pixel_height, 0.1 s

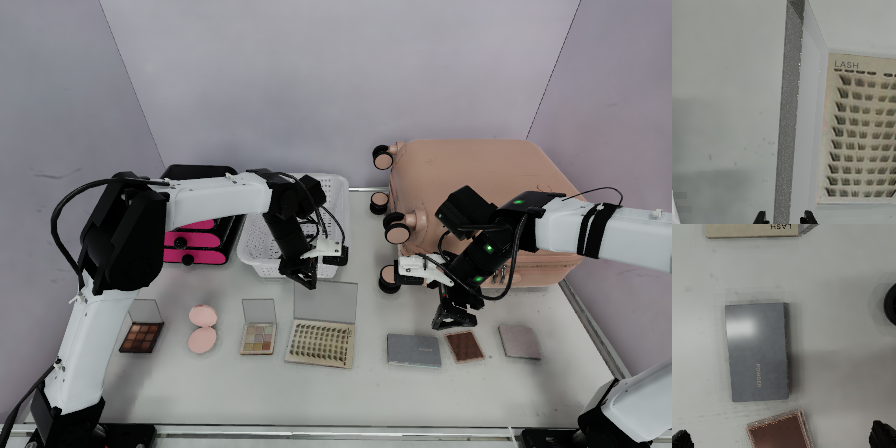R 186 541 381, -34 94 5, 11 -1 99, 87. L -54 591 473, 31 94 -15, -4 -15 -99, 13. Camera 682, 0 67 75, 100 0 0

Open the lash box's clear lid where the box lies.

R436303141500500500501 L311291091487503500491
